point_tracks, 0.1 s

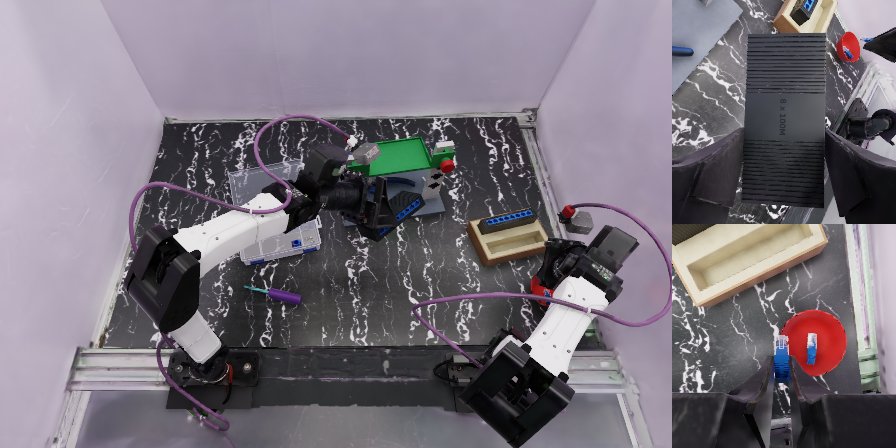R 454 106 888, 14 -13 98, 98 14 -12, 12. L 99 -19 874, 83 1 55, 54 23 -81, 67. Camera 939, -2 -51 -86
0: (568.8, 289.0, 0.770)
1: (538.1, 272.0, 0.890)
2: (553.4, 274.3, 0.886)
10: (335.7, 214.0, 0.807)
11: (396.0, 219.8, 0.839)
12: (370.4, 211.2, 0.909)

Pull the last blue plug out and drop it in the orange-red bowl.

0: (571.7, 295.7, 0.787)
1: (544.9, 278.7, 0.905)
2: (554.4, 280.4, 0.903)
10: (335.7, 213.9, 0.807)
11: (393.4, 218.8, 0.845)
12: (372.7, 211.9, 0.902)
